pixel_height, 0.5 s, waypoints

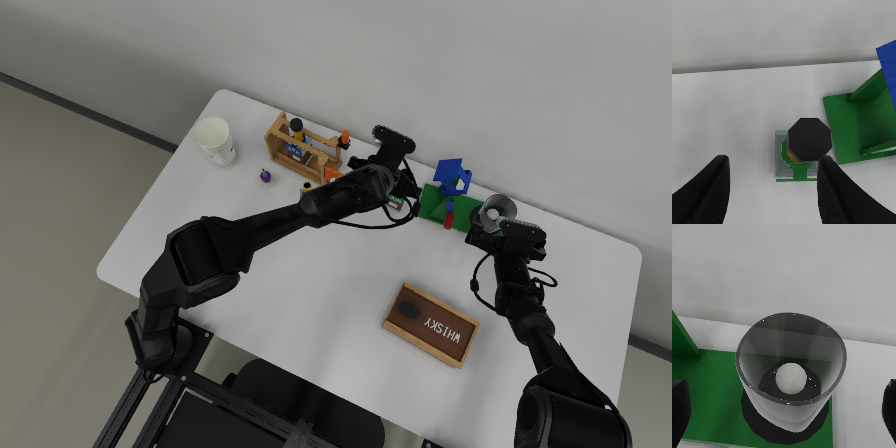R 360 761 273, 21 52 83, 97 0 -24, 99. L 116 684 361, 33 78 54, 87 -2 -50, 42. Camera 869, 0 94 34, 100 0 0

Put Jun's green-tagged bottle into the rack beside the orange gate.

R502225108500500500501 L403179180502497500500
